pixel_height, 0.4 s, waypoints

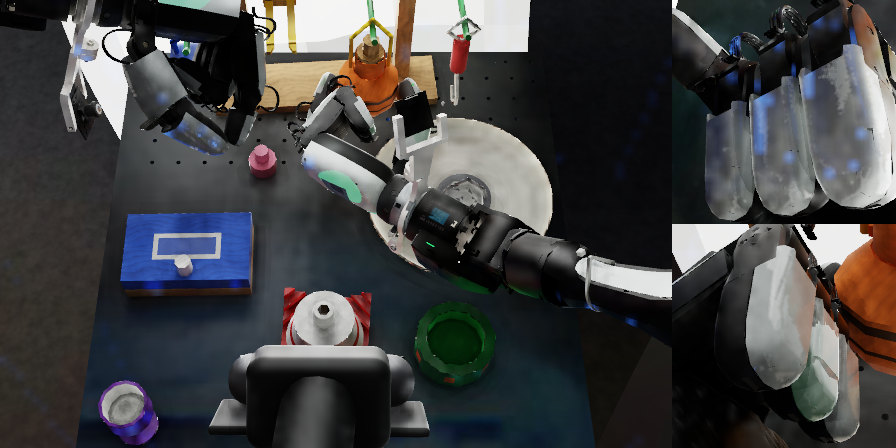R 29 765 590, 12 17 98, 99 1 -12, 62, tips 20 111 78, 23 26 87, 22 75 6, 41 72 -3, 58 70 -12. L -91 599 408, 52 20 -83, 80 22 55, 0, tips 29 -84 73, 29 -62 78, 13 -78 8, 31 -76 -3, 47 -74 -13. Camera 859, -1 87 48, 100 1 0

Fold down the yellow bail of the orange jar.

R369081106500500500484m500500500 L228142260500500500500m500500500
